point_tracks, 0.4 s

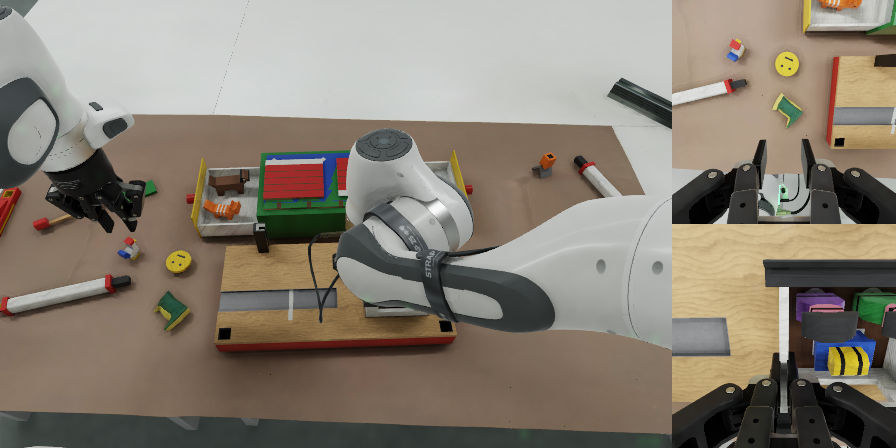R 59 106 796, 1 59 81, 100 -3 1, 7. L -345 0 686, 0 57 82, 100 -3 2, 34. Camera 827, 0 -57 -82
0: (371.6, 246.1, 0.699)
1: (360.4, 281.7, 0.796)
2: (375.0, 281.2, 0.796)
10: (83.6, 173.8, 0.588)
11: (137.0, 223.4, 0.687)
12: (102.8, 224.4, 0.686)

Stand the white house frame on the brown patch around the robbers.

0: (372.1, 246.1, 0.699)
1: (356.0, 281.8, 0.796)
2: (380.3, 281.0, 0.797)
10: (83.7, 173.6, 0.588)
11: (143.1, 223.2, 0.687)
12: (96.8, 224.5, 0.686)
